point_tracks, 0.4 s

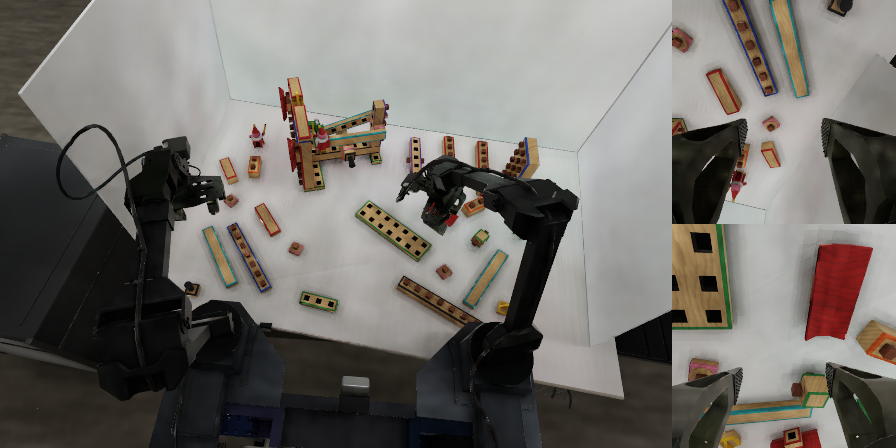R 295 -6 1061, 29 55 78, 60 -74 30, 67. L -296 -23 860, -4 35 93, -98 19 -11, 55. Camera 996, 1 -50 -87
0: (443.6, 194.4, 0.967)
1: (438.8, 234.1, 1.048)
2: (455.7, 209.9, 1.074)
10: (180.1, 189.0, 0.747)
11: (180.6, 216.6, 0.855)
12: (215.9, 210.1, 0.864)

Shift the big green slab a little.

0: (427.0, 186.5, 0.965)
1: (417.8, 225.9, 1.050)
2: (436.5, 202.8, 1.077)
10: (180.2, 189.0, 0.747)
11: (180.5, 216.6, 0.855)
12: (215.9, 210.1, 0.864)
